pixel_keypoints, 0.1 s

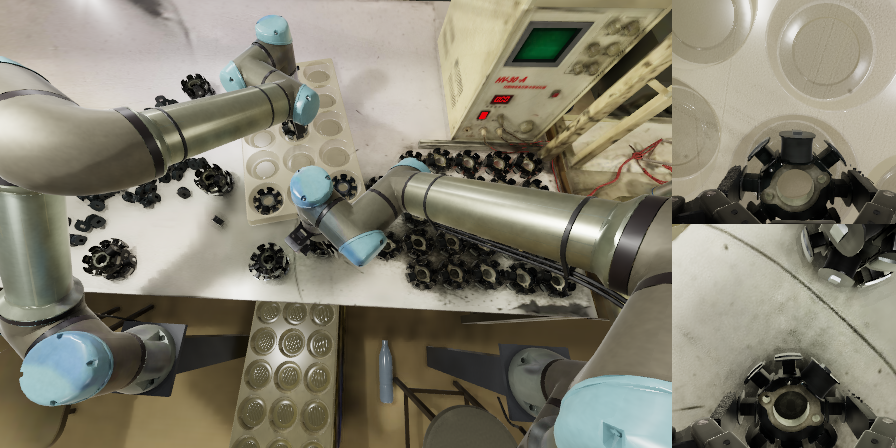R -37 50 763, 1 37 93, -71 -65 27, 87. L -134 -313 891, 2 36 93, -44 -83 33, 86. Camera 745, -1 -37 -93

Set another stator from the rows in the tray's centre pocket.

R484501490502547490473505493 L453314503452340505466377500
